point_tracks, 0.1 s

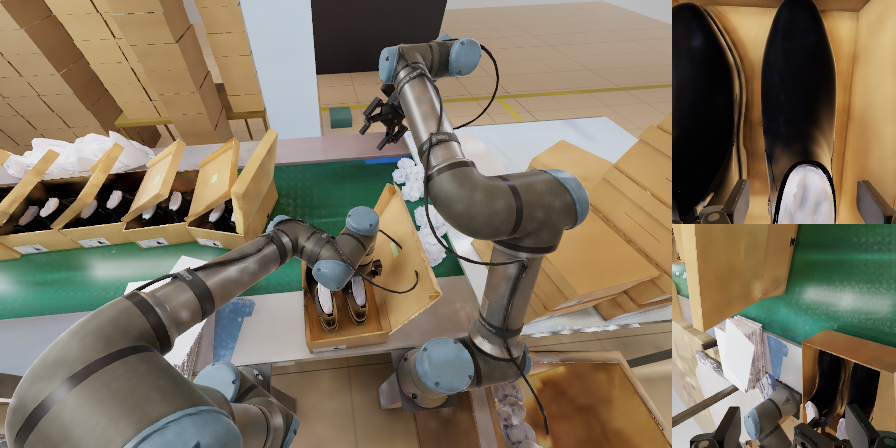R 104 -253 787, -63 71 31, 72 38 59, 79. L 64 186 819, 2 62 79, 98 -16 10, 79. Camera 912, -2 -62 -79
0: (397.8, 107.6, 0.750)
1: (359.3, 131.6, 0.758)
2: (380.0, 150.0, 0.816)
10: (358.2, 263.9, 0.725)
11: (371.4, 279.8, 0.824)
12: (341.0, 285.5, 0.814)

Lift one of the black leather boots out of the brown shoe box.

0: (397.8, 107.6, 0.750)
1: (359.3, 131.6, 0.758)
2: (380.1, 149.9, 0.816)
10: (358.1, 265.7, 0.731)
11: (365.1, 282.5, 0.828)
12: (347.3, 285.7, 0.822)
